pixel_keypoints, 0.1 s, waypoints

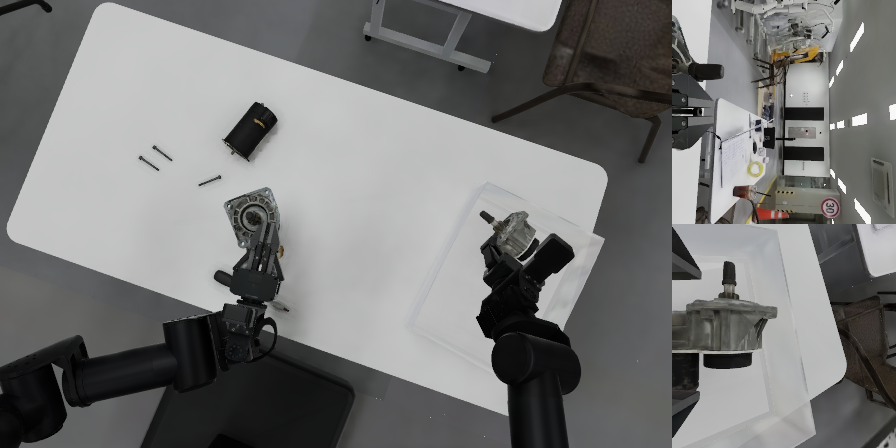R 343 64 1042, 34 -36 87, 78 63 -4, 88. L -119 11 954, 21 -97 9, 98 21 -3, 8. Camera 1156, 0 -10 -99

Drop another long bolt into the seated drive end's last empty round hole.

R673592500653522500700577499 L419609509439512510429509510
